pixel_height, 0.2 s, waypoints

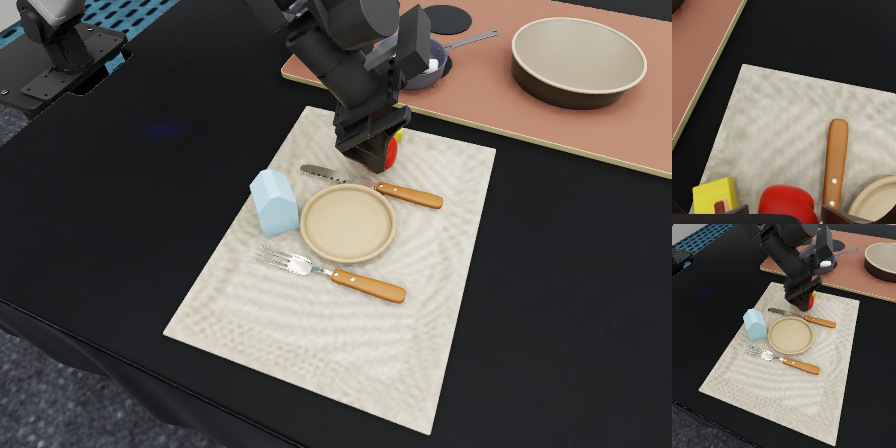R 50 433 433, 64 76 -9, -14 0 -99, 62. Camera 468, -1 82 58, 100 2 0

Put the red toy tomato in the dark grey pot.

R375152033500502501501
